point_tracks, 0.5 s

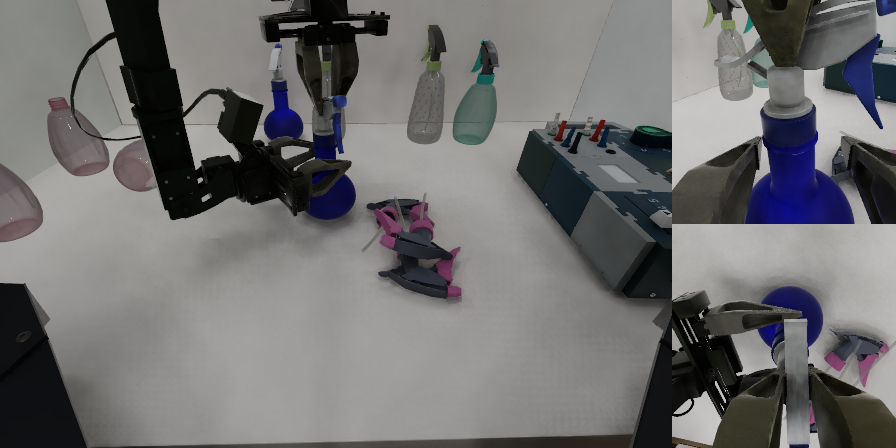R -12 -158 450, 2 82 58, 94 -21 26, 12. L -5 -93 492, 85 -30 45, 53 50 -68, 55. Camera 310, -1 -80 -60
0: (323.2, -4.4, 0.380)
1: (315.2, 106.2, 0.445)
2: (338.1, 103.5, 0.454)
10: (253.9, 179.8, 0.439)
11: (347.3, 170.5, 0.467)
12: (319.8, 150.8, 0.518)

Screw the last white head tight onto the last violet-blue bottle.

0: (320.6, -12.4, 0.378)
1: (323.7, 100.4, 0.441)
2: (326.0, 95.9, 0.457)
10: (249.6, 179.4, 0.441)
11: (342.4, 169.6, 0.471)
12: (314.2, 150.6, 0.523)
